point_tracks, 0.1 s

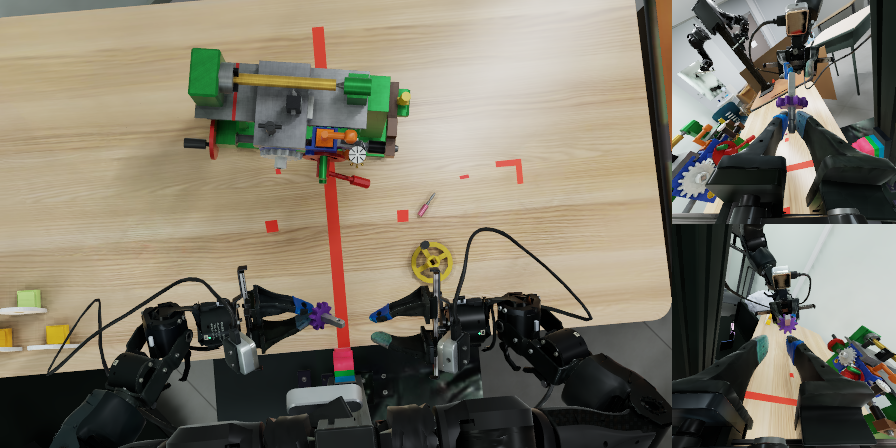R 53 142 1213, -100 6 -2, -5 -93 -36, 21. L -38 123 1230, 99 -12 4, 9 88 46, 9. Camera 1470, 0 -8 -100
0: (462.4, 322.4, 1.216)
1: (375.3, 341.0, 1.221)
2: (374.5, 314.2, 1.206)
10: (222.3, 323.6, 1.225)
11: (309.9, 321.5, 1.237)
12: (307.7, 303.7, 1.223)

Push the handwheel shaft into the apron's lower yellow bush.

0: (463.4, 323.1, 1.215)
1: (376.5, 342.5, 1.221)
2: (375.2, 315.6, 1.205)
10: (227.6, 326.3, 1.230)
11: (314.5, 323.2, 1.239)
12: (313.2, 310.9, 1.230)
